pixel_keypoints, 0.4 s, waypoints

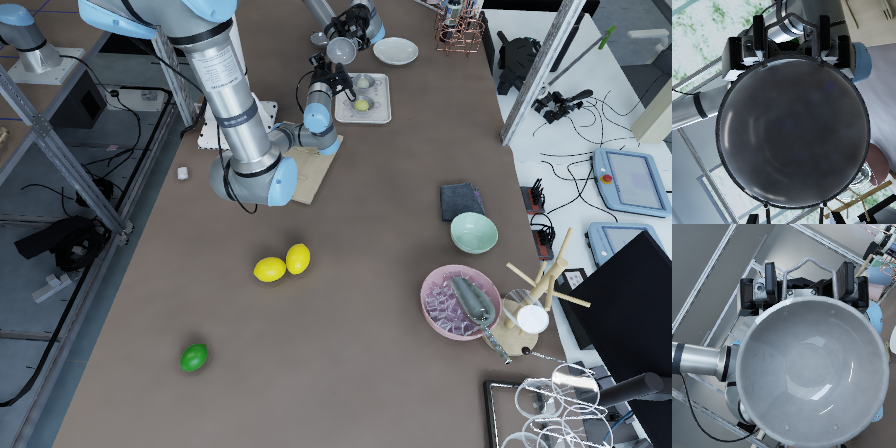R -34 -560 1322, 8 -82 57, 50 52 69, 36. L 71 -597 1272, -7 82 -56, 51 52 69, 48. Camera 1003, 1 -57 -82

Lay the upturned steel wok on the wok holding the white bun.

R486287500487248504493262496 L523201500524237493519222508
